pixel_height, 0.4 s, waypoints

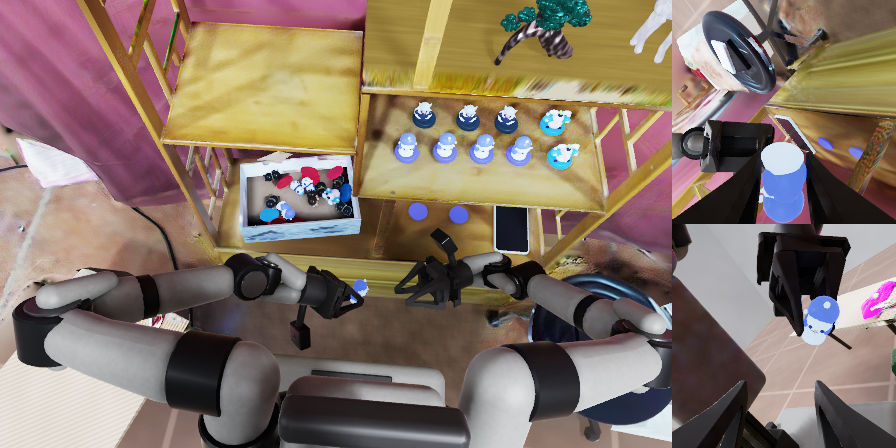R 144 958 278, -92 -12 -38, -37 60 70, 42. L 45 959 271, 76 64 3, -53 60 59, 28. Camera 1135, 1 91 41, 100 -1 0

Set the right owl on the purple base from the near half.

R400296182499498502499 L361311182504509494495
